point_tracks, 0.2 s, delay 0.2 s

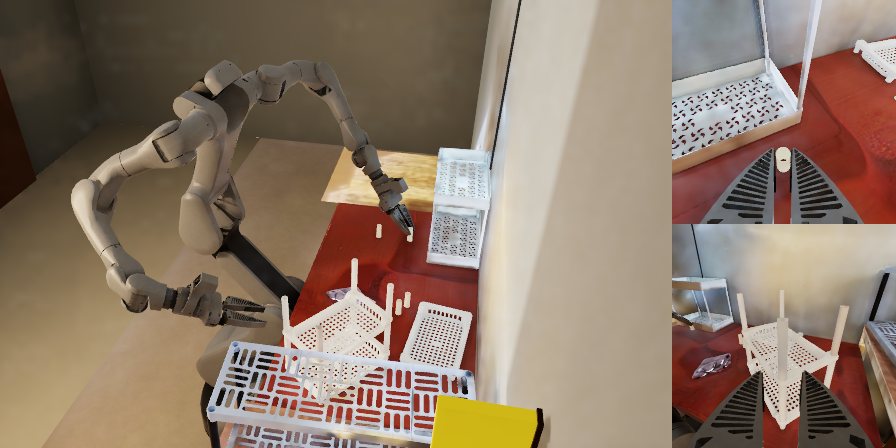R -212 258 1659, 91 24 35, 16 55 -82, 50. L 284 25 2291, 52 85 12, -60 46 -66, 20. Camera 1398, 0 -83 -56
0: (218.3, 307.9, 1.618)
1: (259.4, 307.8, 1.688)
2: (260.9, 324.8, 1.631)
10: (393.8, 203.9, 2.277)
11: (407.0, 232.8, 2.278)
12: (412.2, 228.0, 2.304)

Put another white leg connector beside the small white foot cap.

0: (218.2, 307.9, 1.618)
1: (259.4, 307.8, 1.688)
2: (260.8, 324.9, 1.631)
10: (390.6, 211.4, 2.233)
11: (404.1, 240.5, 2.236)
12: (408.2, 237.2, 2.253)
